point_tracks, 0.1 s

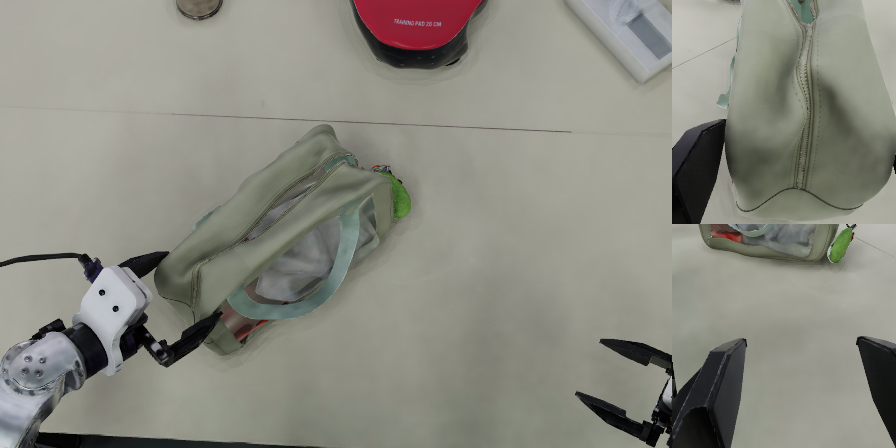R 267 151 852, -84 -37 39, 49 -83 27, 55. L -148 65 836, 69 -42 59, 66 70 -28, 79. Camera 953, 0 -31 -95
0: (718.2, 426.7, 0.805)
1: (582.9, 405.0, 0.842)
2: (612.3, 340.6, 0.862)
10: (83.9, 350.3, 0.765)
11: (218.8, 324.8, 0.822)
12: (158.2, 253.8, 0.849)

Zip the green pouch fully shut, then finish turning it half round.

0: (720.3, 431.7, 0.805)
1: (584.7, 410.2, 0.843)
2: (614.6, 345.0, 0.864)
10: (78.8, 347.1, 0.763)
11: (186.7, 283.3, 0.834)
12: (141.5, 251.9, 0.845)
